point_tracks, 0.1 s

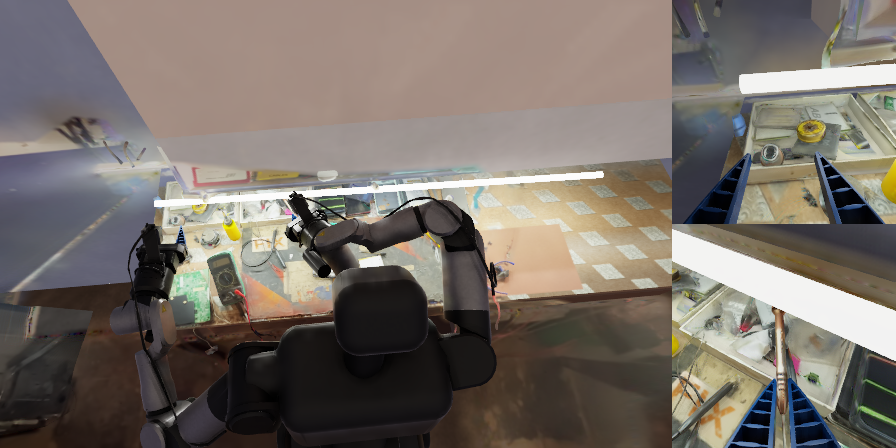R -116 -24 1212, -44 -34 83, 81 -55 20, 9. L -459 18 1149, -7 -73 68, 100 -4 6, 52. Camera 1145, -2 -46 -89
0: (312.5, 230.0, 1.112)
1: (292.3, 218.4, 1.209)
2: (300.6, 213.0, 1.215)
10: (160.8, 264.9, 1.067)
11: (183.5, 229.9, 1.151)
12: (157.1, 231.0, 1.147)

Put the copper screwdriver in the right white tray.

0: (312.5, 230.7, 1.113)
1: (293.8, 218.4, 1.212)
2: (299.4, 214.6, 1.216)
10: (160.8, 264.8, 1.066)
11: (183.5, 229.8, 1.150)
12: (157.2, 230.9, 1.146)
